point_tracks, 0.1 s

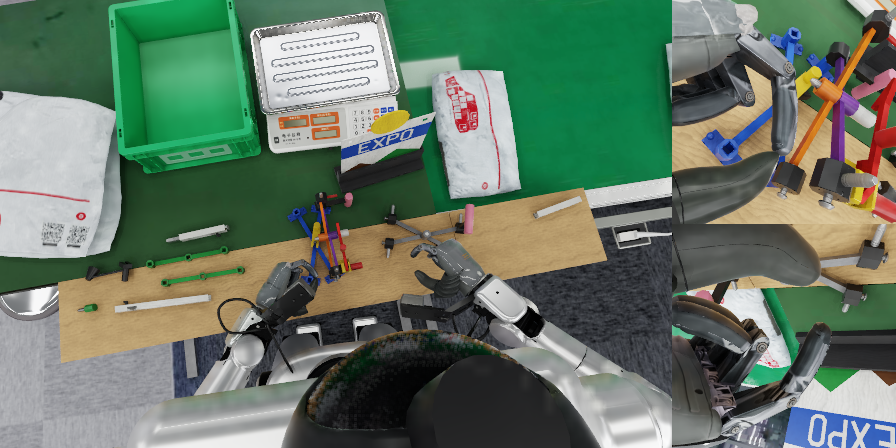R 169 84 868, -40 6 91, -19 -98 -2, 28, tips 67 137 106, 67 145 132, 26 100 80, 23 99 84, 8 124 87. L -37 117 891, 88 -10 47, 22 95 -21, 0, tips 34 -140 91, 21 -127 140, -11 -109 87, -17 -111 85, -26 -133 88. Camera 1008, 0 -22 -98
0: (454.2, 266.0, 0.758)
1: (418.3, 275.1, 0.868)
2: (414.1, 252.9, 0.867)
3: (0.067, 0.137, 0.106)
4: (0.067, 0.145, 0.132)
5: (0.026, 0.100, 0.080)
6: (0.023, 0.099, 0.084)
7: (0.008, 0.124, 0.087)
10: (265.7, 287.9, 0.835)
11: (319.9, 282.7, 0.889)
12: (317.9, 273.6, 0.893)
13: (0.034, -0.140, 0.091)
14: (0.021, -0.127, 0.140)
15: (-0.011, -0.109, 0.087)
16: (-0.017, -0.111, 0.085)
17: (-0.026, -0.133, 0.088)

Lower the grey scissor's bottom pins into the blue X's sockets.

0: (493.8, 254.5, 0.770)
1: (451.6, 268.3, 0.876)
2: (447.5, 246.9, 0.878)
3: (0.067, 0.138, 0.106)
4: (0.067, 0.144, 0.132)
10: (265.6, 288.0, 0.835)
11: (319.7, 282.7, 0.890)
12: (317.7, 273.7, 0.894)
13: (0.034, -0.140, 0.092)
14: (0.021, -0.126, 0.139)
